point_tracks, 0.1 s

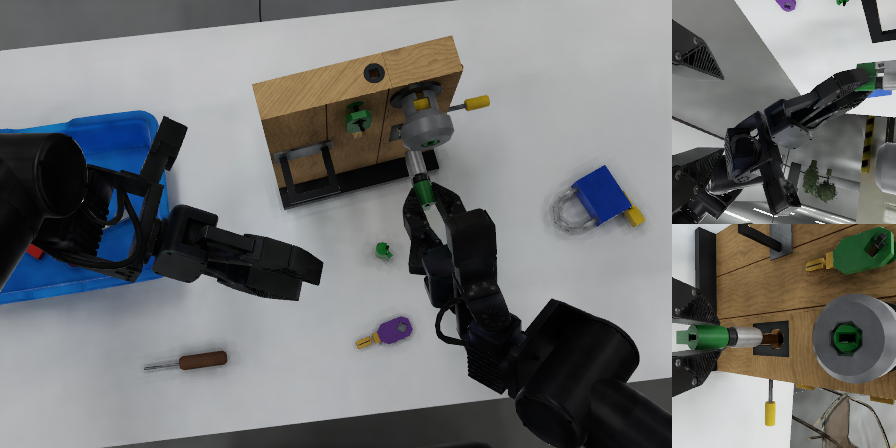R 114 -32 1060, -21 -65 73, 97 -24 6, 22. L -34 62 910, 91 30 28, 37 -32 -87, 61. Camera 1178, 0 -22 -98
0: (455.5, 263.4, 0.972)
1: (409.9, 202.8, 1.059)
2: (441.6, 194.8, 1.061)
10: (199.4, 248.9, 0.877)
11: (318.1, 270.7, 0.875)
12: (293.0, 290.2, 0.945)

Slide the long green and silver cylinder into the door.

0: (454.0, 254.6, 0.975)
1: (416.9, 192.6, 1.062)
2: (432.0, 188.8, 1.063)
10: (198.2, 249.0, 0.876)
11: (317.0, 271.8, 0.875)
12: (290.8, 291.0, 0.946)
